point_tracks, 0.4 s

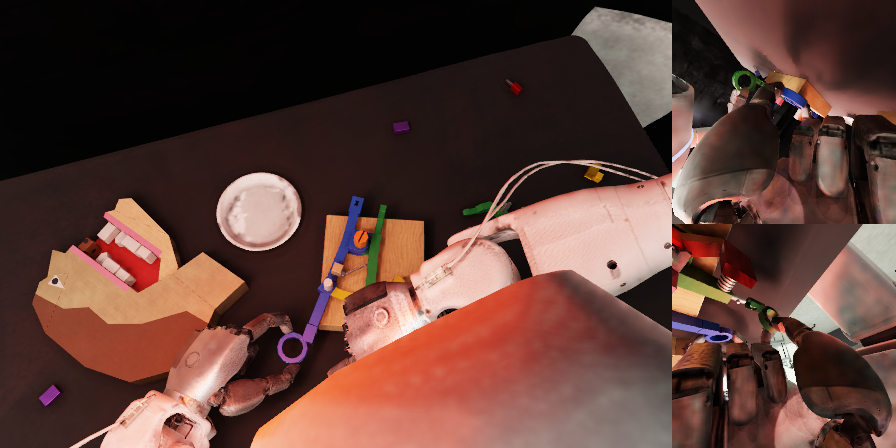R 36 202 695, -14 63 77, 98 18 3, 6, tips -45 -86 191, -46 -103 194, -28 -77 96, -8 -81 89, 9 -88 81. L -68 176 741, 70 5 72, -22 -93 28, 38, tips -56 69 196, -54 119 197, -29 79 95, -10 81 92, 9 87 82. Camera 801, 0 -37 -93
0: (382.4, 335.3, 0.603)
1: (353.9, 376.6, 0.694)
2: (373.8, 380.0, 0.695)
3: (-0.045, -0.086, 0.191)
4: (-0.046, -0.103, 0.194)
5: (-0.028, -0.077, 0.096)
6: (-0.008, -0.081, 0.089)
7: (0.009, -0.088, 0.081)
10: (213.1, 361.9, 0.655)
11: (283.1, 329.4, 0.749)
12: (291.4, 371.2, 0.732)
13: (-0.056, 0.069, 0.196)
14: (-0.054, 0.119, 0.197)
15: (-0.029, 0.079, 0.095)
16: (-0.010, 0.081, 0.092)
17: (0.009, 0.087, 0.082)

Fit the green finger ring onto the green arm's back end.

0: (383.0, 331.7, 0.604)
1: (356.9, 373.7, 0.696)
2: (371.9, 376.4, 0.696)
10: (213.1, 362.0, 0.655)
11: (285.9, 343.0, 0.743)
12: (288.7, 357.3, 0.738)
